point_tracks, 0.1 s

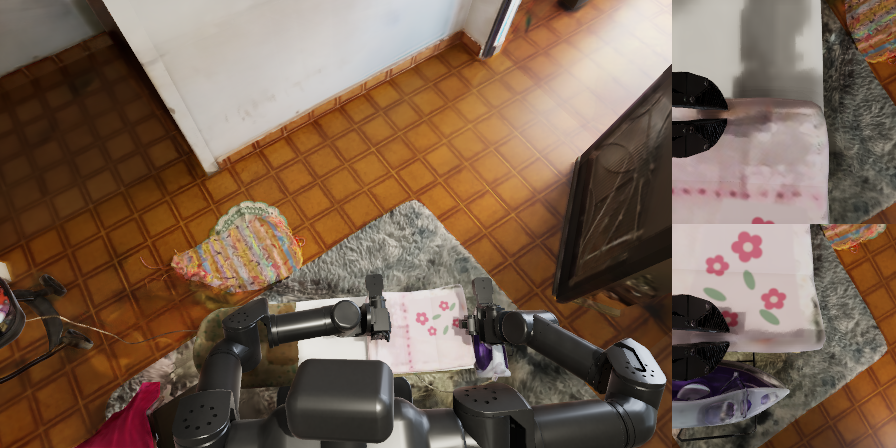R 406 310 1291, 1 21 98, 100 -3 0, 9. L 117 333 1282, 3 40 92, 100 -5 -1, 9. Camera 1410, -2 -40 -92
0: (479.0, 324.3, 1.173)
1: (461.5, 323.6, 1.291)
2: (471.0, 323.2, 1.291)
10: (375.8, 324.6, 1.172)
11: (378.4, 331.2, 1.282)
12: (368.9, 331.6, 1.282)

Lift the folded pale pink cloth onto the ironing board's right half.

0: (478.1, 325.1, 1.189)
1: (462.4, 324.1, 1.306)
2: (468.8, 323.9, 1.306)
10: (374.6, 324.6, 1.190)
11: (375.4, 330.9, 1.300)
12: (369.0, 331.2, 1.300)
